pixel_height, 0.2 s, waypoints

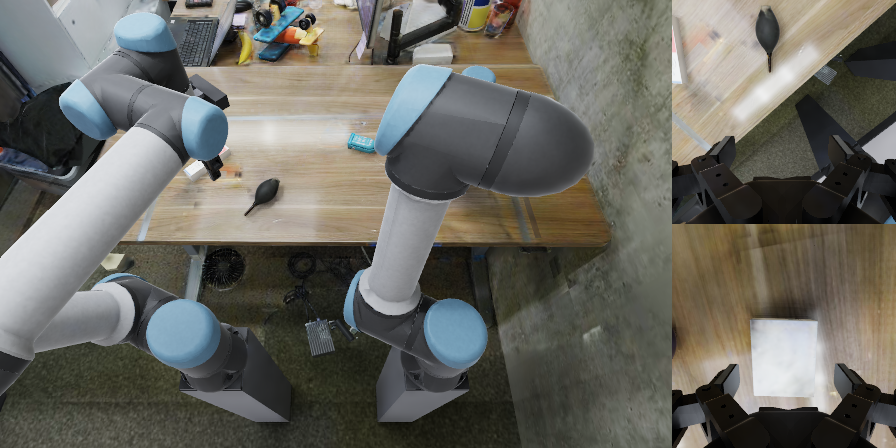R 295 849 698, 0 100 0, -16 0 -99, 85. L -292 623 524, -1 100 -3, 74 -1 -68, 85. Camera 918, -2 86 52, 100 2 0

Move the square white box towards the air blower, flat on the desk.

R447168060500500500500 L202165295
